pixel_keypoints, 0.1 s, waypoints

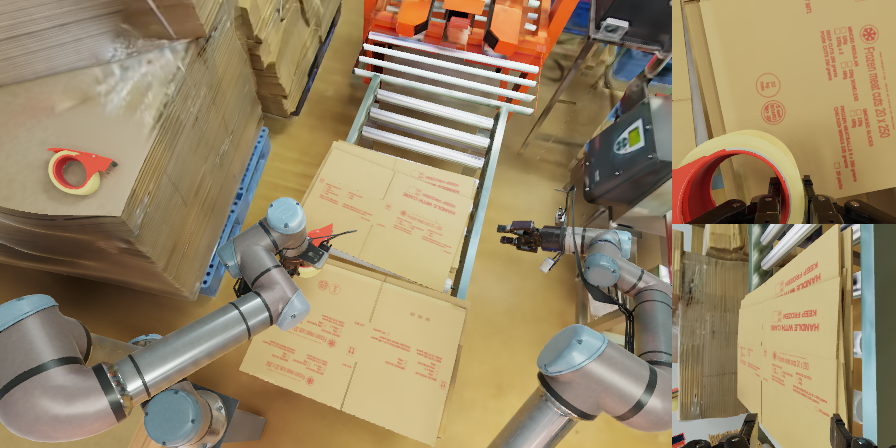R 501 32 1295, -83 -7 56, 43 54 72, 61. L -103 118 1144, 0 44 90, -51 77 -38, 20. Camera 2126, 0 -44 -90

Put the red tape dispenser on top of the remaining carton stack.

R707521500662506502666525497 L456605499458628502463620495
